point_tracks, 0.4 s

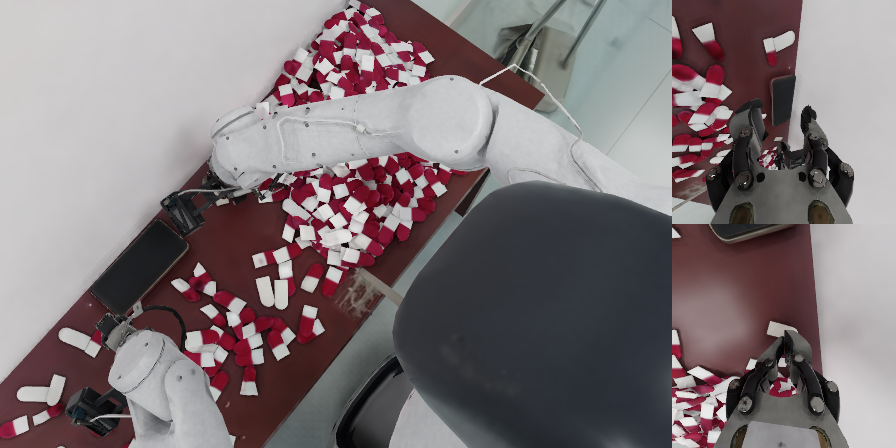R -200 -63 1230, -31 20 93, -56 -83 -1, 0. L -323 161 1058, -47 -9 88, -67 -62 -42, 48. Camera 1192, 0 -28 -96
0: (233.6, 169.2, 1.118)
1: (224.4, 192.6, 1.230)
2: (217.9, 183.1, 1.230)
10: (138.6, 351.2, 0.953)
11: (102.3, 318.7, 1.044)
12: (138.3, 343.8, 1.073)

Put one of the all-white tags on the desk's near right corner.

0: (233.2, 169.9, 1.123)
1: (224.2, 193.1, 1.235)
2: (217.8, 183.7, 1.234)
10: (138.7, 351.2, 0.953)
11: (102.2, 318.6, 1.044)
12: (138.5, 343.8, 1.073)
